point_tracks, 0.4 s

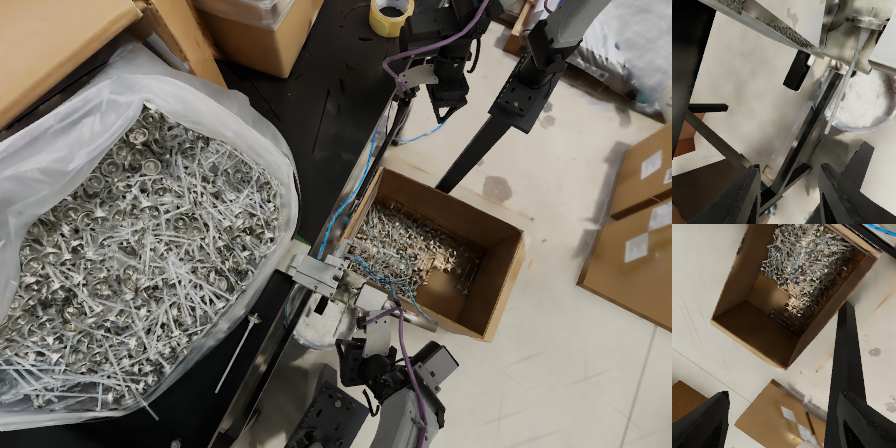R 222 -251 810, 4 50 86, -8 -86 50, 56. L 22 237 736, -46 -20 87, 87 9 48, 30. Camera 783, 0 -24 -97
0: (451.0, 59.4, 0.706)
1: (442.4, 120.8, 0.790)
2: (434.7, 96.2, 0.829)
10: (381.7, 377.7, 0.632)
11: (358.0, 343.2, 0.748)
12: (336.4, 344.9, 0.724)

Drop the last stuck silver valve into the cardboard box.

0: (451.3, 59.6, 0.708)
1: (443.5, 120.5, 0.794)
2: (435.9, 95.8, 0.831)
10: (386.9, 371.8, 0.681)
11: (363.1, 338.3, 0.796)
12: (344.4, 337.4, 0.771)
